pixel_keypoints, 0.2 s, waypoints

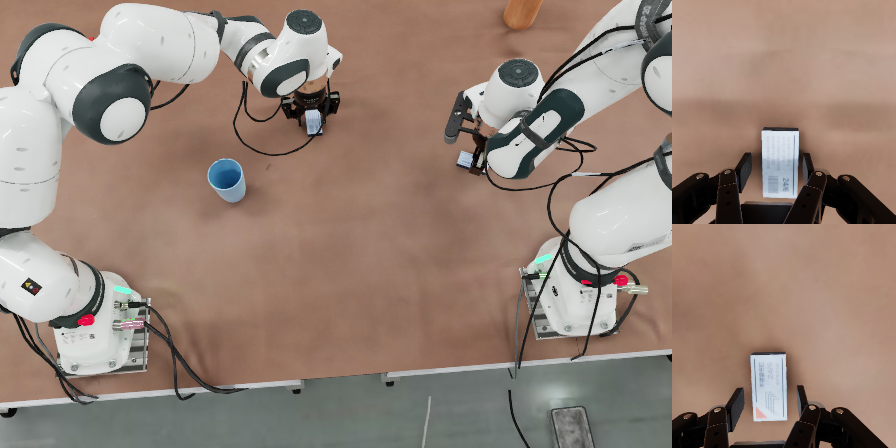R 344 -156 1285, 3 33 94, 36 -88 30, 58. L -61 -263 1340, 0 35 94, 99 -12 4, 58. Camera 1184, -1 -34 -94

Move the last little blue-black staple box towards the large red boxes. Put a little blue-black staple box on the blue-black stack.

R650372507634426507642389506 L475306499492343500464348500
